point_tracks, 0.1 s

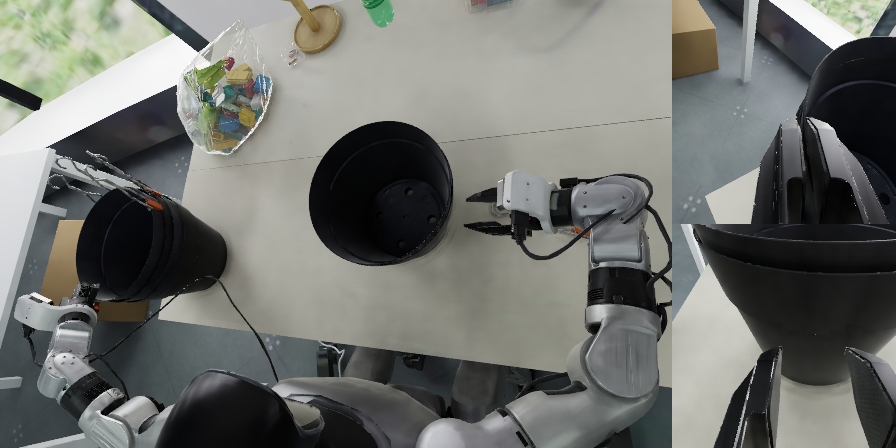R 203 -15 575, -74 3 67, 15 -97 20, 34. L -509 125 775, -39 -46 80, 46 -85 -26, 3. Camera 718, -44 -24 -87
0: (565.0, 208.9, 0.494)
1: (471.7, 231.2, 0.570)
2: (474.3, 196.3, 0.581)
10: (71.7, 326.8, 0.679)
11: (82.8, 281.9, 0.772)
12: (79.3, 291.3, 0.778)

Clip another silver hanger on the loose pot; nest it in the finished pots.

0: (564.5, 201.8, 0.490)
1: (471.3, 224.2, 0.569)
2: (474.6, 189.3, 0.579)
10: (74.2, 325.4, 0.683)
11: (82.6, 280.5, 0.774)
12: (79.8, 288.5, 0.779)
